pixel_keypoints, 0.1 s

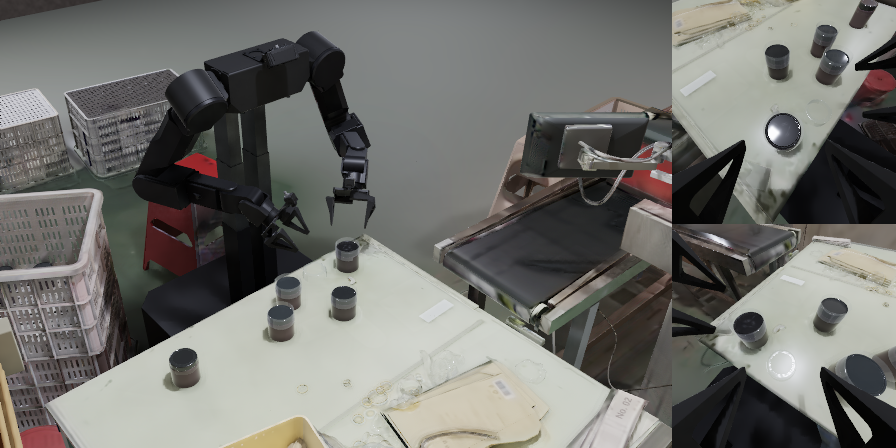R -99 42 1942, 78 62 11, -31 53 -79, 85. L 35 -4 1997, -11 97 -23, -99 -9 11, 91. Camera 1251, 0 -83 -56

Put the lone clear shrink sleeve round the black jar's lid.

R429482500472506502456540498 L518424499492482498534488497
